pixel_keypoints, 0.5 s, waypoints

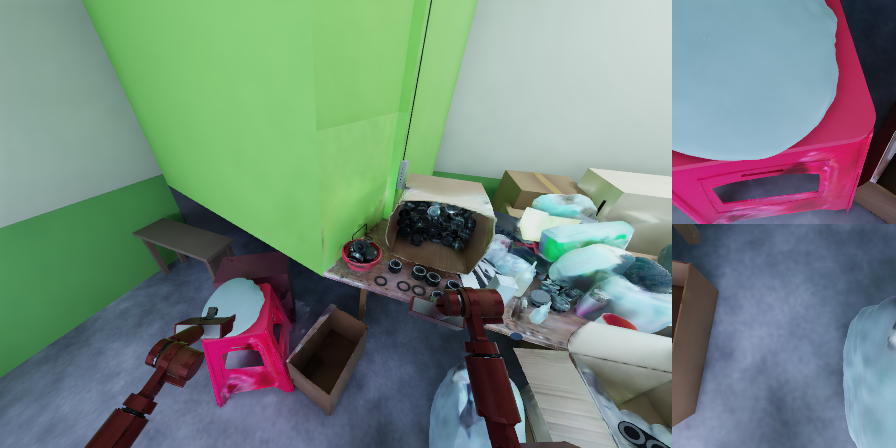R 310 312 720, 19 48 86, 92 22 -32, 74. L -414 343 780, -2 15 99, 100 0 2, 74. Base. Head 0 34. Camera 748, 0 -83 -55

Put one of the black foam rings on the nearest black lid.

R599632500577631500607646500 L367657500400640500374641500 B524492526
